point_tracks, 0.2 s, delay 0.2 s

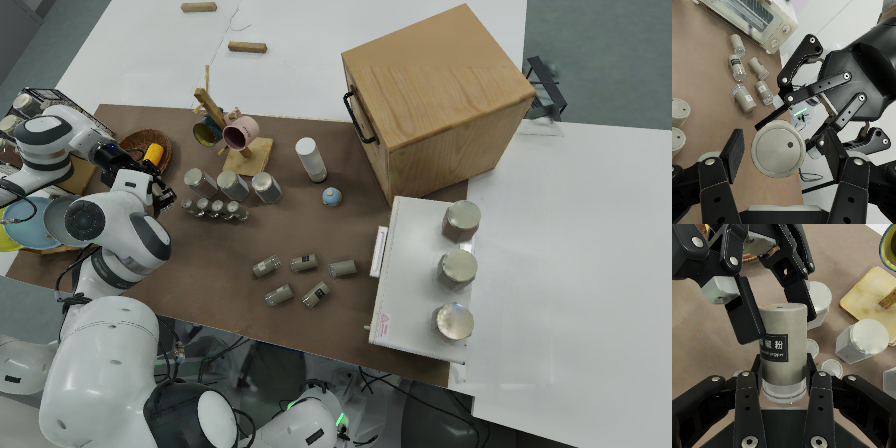R -479 -57 875, -14 -15 98, 85 -53 4, 40. L -501 -91 860, 79 62 -4, -38 43 -82, 67. Camera 936, -17 -35 -92
0: (143.6, 208.0, 0.757)
1: (154.0, 209.3, 0.874)
2: (172.7, 197.9, 0.876)
10: (118.7, 163.8, 0.865)
11: (137.7, 196.3, 0.824)
12: (165.3, 185.4, 0.895)

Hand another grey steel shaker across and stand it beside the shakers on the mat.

0: (144.0, 207.7, 0.756)
1: (160.6, 205.2, 0.873)
2: (167.0, 201.3, 0.874)
10: (118.4, 164.4, 0.867)
11: (138.0, 196.6, 0.827)
12: (165.3, 185.4, 0.899)
